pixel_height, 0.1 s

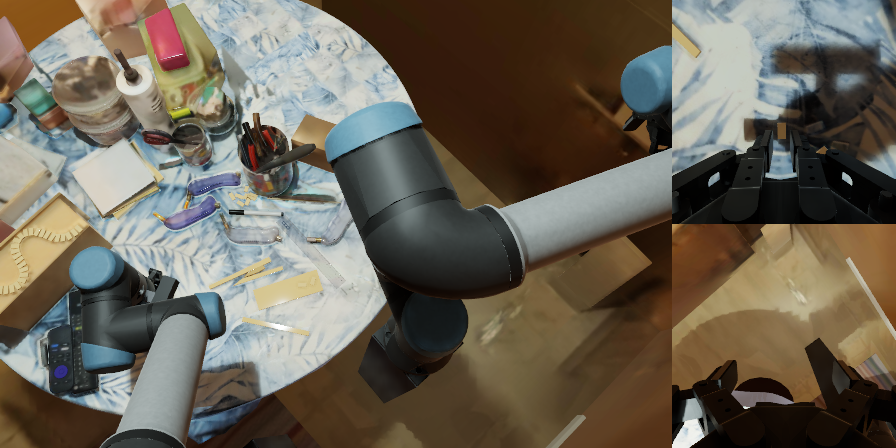R 521 768 446, 0 100 0, 4 0 -100, 85. L -383 1062 236, 0 100 0, -30 0 -95, 17. Camera 1106, 0 93 37, 100 0 0

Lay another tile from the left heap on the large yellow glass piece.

R637150338 L157308038500502500500
